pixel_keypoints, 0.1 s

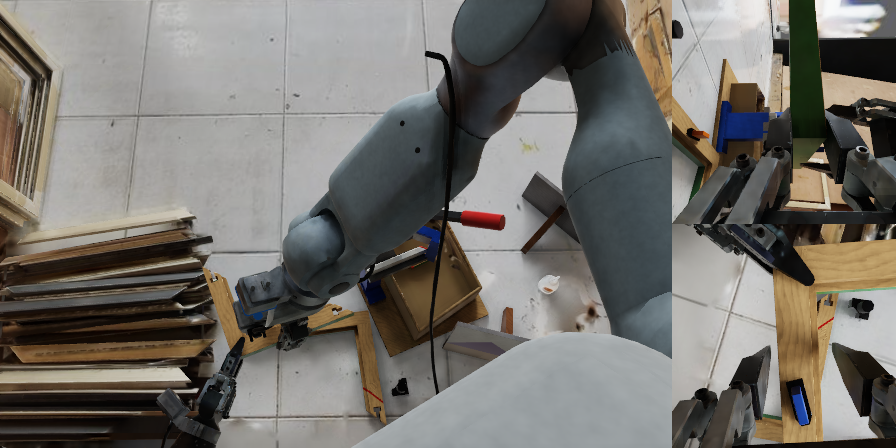R -95 167 1033, -27 45 85, -37 -87 34, 47. L -147 188 1036, 36 -86 35, 1 -37 -93, 20. Camera 1190, 0 -37 -93

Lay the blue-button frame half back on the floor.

R456622501442671508437653493 L373792500405679509406683491
